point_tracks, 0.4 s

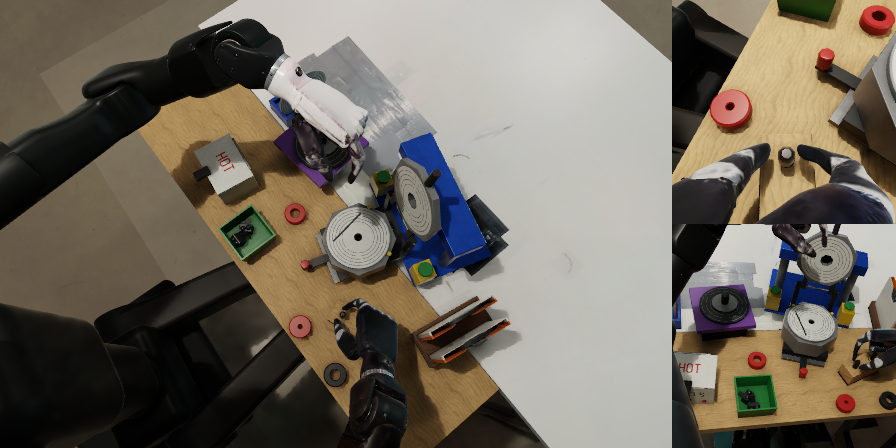R 9 166 840, -59 -16 79, 53 -82 23, 19, tips -19 86 180, -20 126 190, -27 87 128, -44 92 126, -64 97 121. L 5 -65 657, 8 88 48, 93 11 -35, 24, tips -2 104 163, -4 152 168, 13 111 115, 30 104 112, 46 110 111. Camera 917, -1 -27 -96
0: (384.7, 337.7, 0.745)
1: (335.1, 323.5, 0.835)
2: (346.2, 305.3, 0.844)
3: (-0.019, 0.086, 0.180)
4: (-0.020, 0.126, 0.190)
5: (-0.027, 0.087, 0.128)
6: (-0.044, 0.092, 0.126)
7: (-0.064, 0.097, 0.121)
10: (333.1, 94.3, 0.599)
11: (354.1, 179.8, 0.649)
12: (325.7, 177.5, 0.664)
13: (-0.002, 0.104, 0.163)
14: (-0.004, 0.152, 0.168)
15: (0.013, 0.111, 0.115)
16: (0.030, 0.104, 0.112)
17: (0.046, 0.110, 0.111)

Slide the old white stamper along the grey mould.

0: (397.7, 338.7, 0.713)
1: (345.0, 328.2, 0.806)
2: (359.3, 304.2, 0.817)
3: (-0.019, 0.087, 0.180)
10: (333.1, 94.3, 0.600)
11: (355.8, 180.0, 0.648)
12: (324.0, 177.4, 0.666)
13: (-0.002, 0.105, 0.163)
